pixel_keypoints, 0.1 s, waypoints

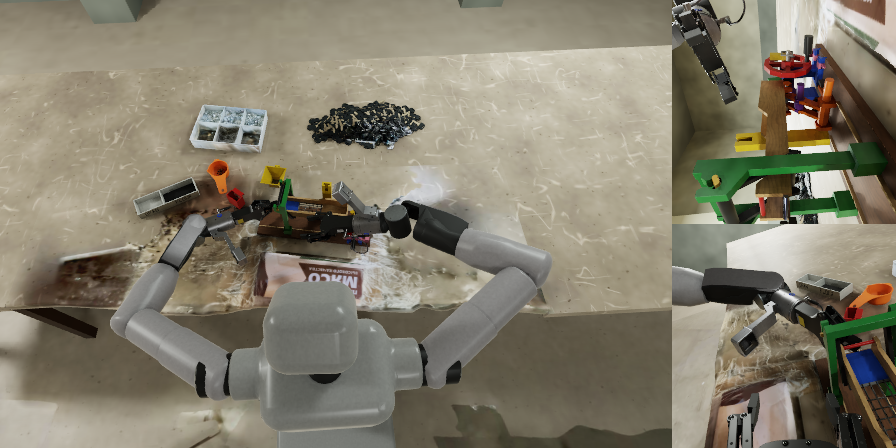R -77 9 1107, -93 7 36, 20 -71 67, 63. L -190 -61 1223, 91 -34 23, -4 47 88, 0. Camera 1145, -1 -48 -88

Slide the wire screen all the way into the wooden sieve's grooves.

R513501499468523496477488501 L407491499444474499443470499
